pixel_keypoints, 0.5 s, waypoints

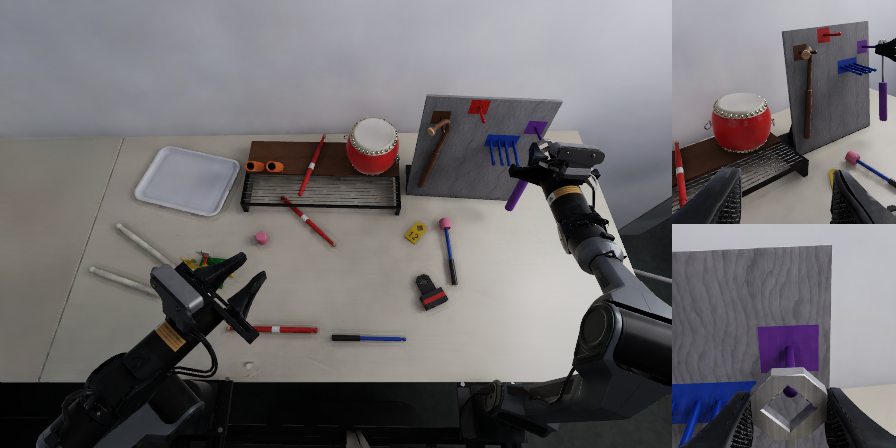R 437 -154 745, 8 -77 63, 100 6 -5, 33. L -136 72 555, 64 -63 44, 76 57 -29, 38. Camera 850, -2 -45 -89

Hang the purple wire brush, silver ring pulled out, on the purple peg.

R723445514700386511709387513 L351654499428586498401550501
